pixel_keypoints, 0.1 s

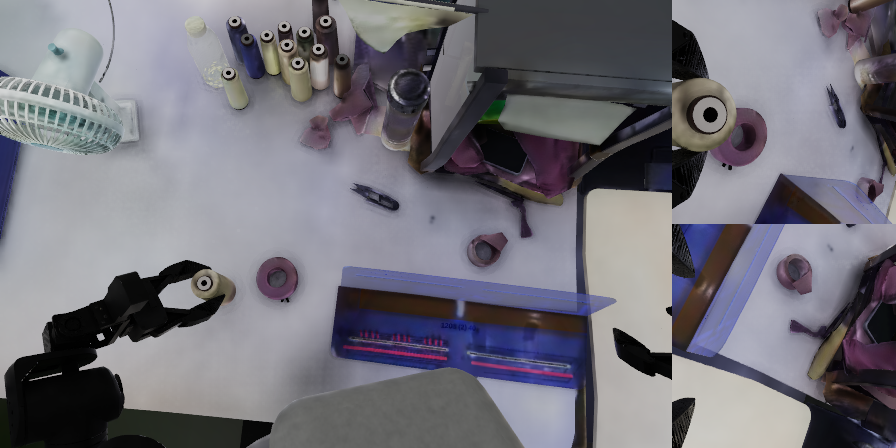R 486 151 775, -19 -29 94, 94 -32 8, 92. L -220 108 862, 66 -22 72, 51 83 -21, 50. Camera 980, 0 -25 -97

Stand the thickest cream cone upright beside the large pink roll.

L320624516384600519378580509
